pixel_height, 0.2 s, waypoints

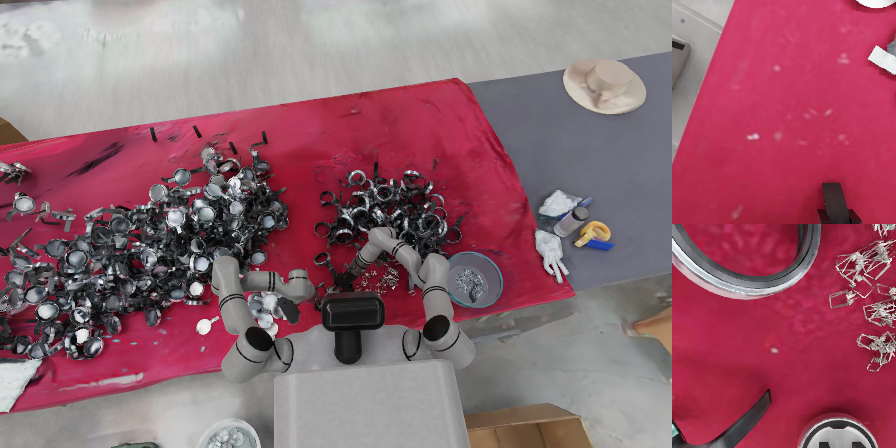R -6 1383 457, -47 82 -31, 56 0 -83, 22. L -75 1390 410, 14 99 9, -56 1 83, 17. Camera 1421, -1 88 47, 100 1 0

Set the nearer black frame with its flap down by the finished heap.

R338291039499499500501 L319304031500500500483
